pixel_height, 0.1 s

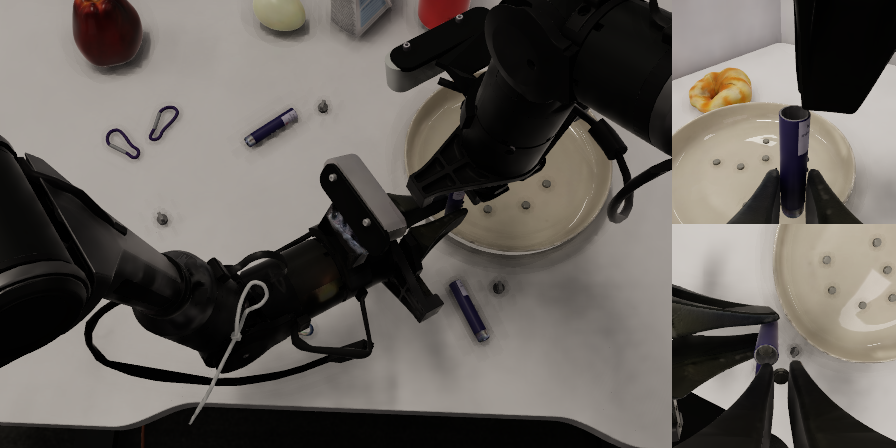R 101 551 283, -6 100 8, 86 1 51, 7. L 81 609 285, 82 24 52, 54 0 -84, 11. Camera 715, -2 91 41, 100 2 0

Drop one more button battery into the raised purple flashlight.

R479178173502500501493 L446211106500500500489
